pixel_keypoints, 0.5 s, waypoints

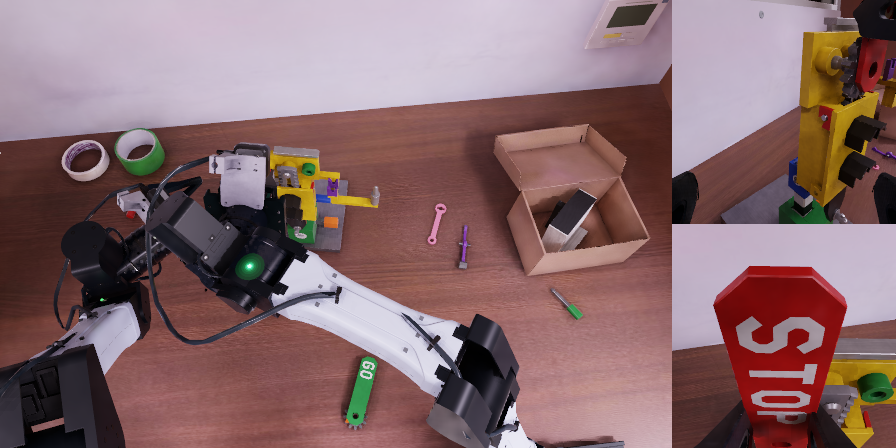R -105 -66 723, 11 -67 73, 99 9 -7, 28. L -192 -34 790, 76 -59 27, 65 66 -37, 84. Camera 919, -2 -47 -88

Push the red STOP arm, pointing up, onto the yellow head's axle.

R404514503418425501432427504 L309538500396502499356434501
